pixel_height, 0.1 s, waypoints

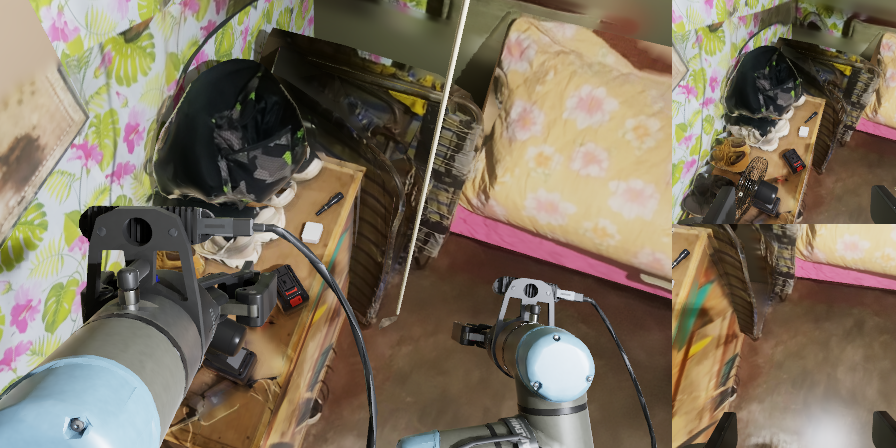R 253 903 348, 7 88 47, 99 1 -17, 88. L -127 504 258, 0 72 70, 100 1 -1, 87. Camera 1313, 0 85 52, 100 0 0

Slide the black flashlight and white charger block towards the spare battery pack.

L199272815502499499500
